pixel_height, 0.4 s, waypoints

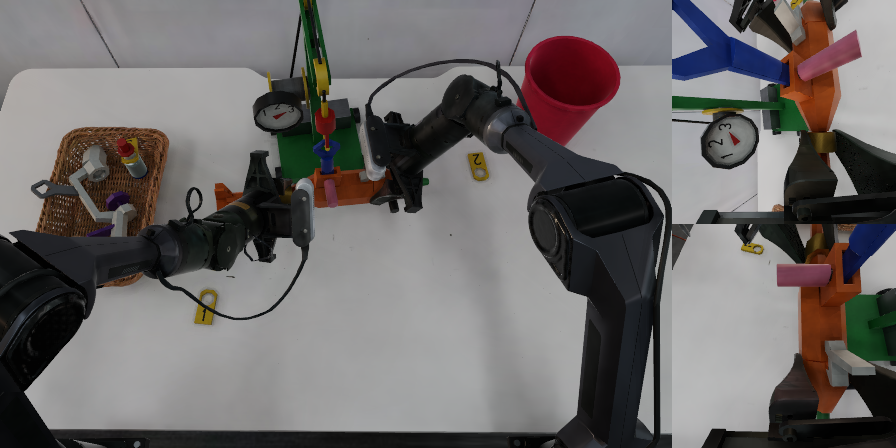R 51 750 426, -53 85 -5, -15 -4 99, 52. L -92 736 399, 33 66 67, 2 71 -71, 32. Camera 853, -1 90 43, 100 2 0

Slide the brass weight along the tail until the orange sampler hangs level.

R384180112501500488459 L268200110502499489468
